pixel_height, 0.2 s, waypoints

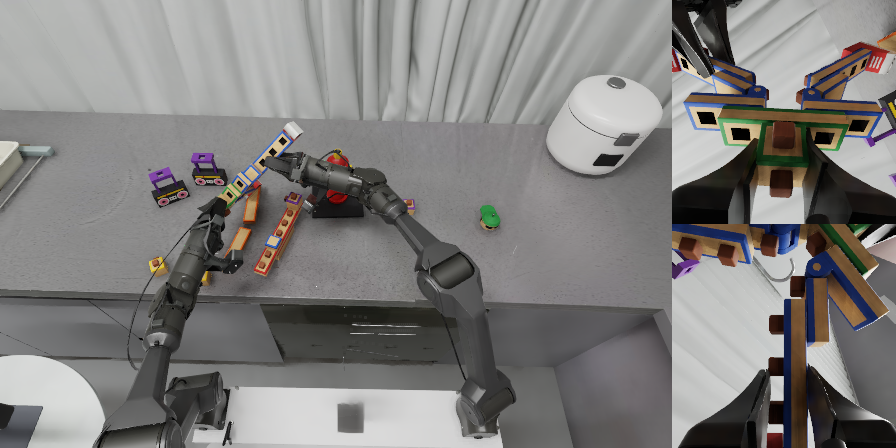R -135 629 581, -97 -12 23, -11 -61 -79, 26. L -246 670 485, 22 1 98, -54 83 11, 31. Camera 870, 0 83 55, 100 0 0

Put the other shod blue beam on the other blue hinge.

R272163234489488510474 L219207199504503500469
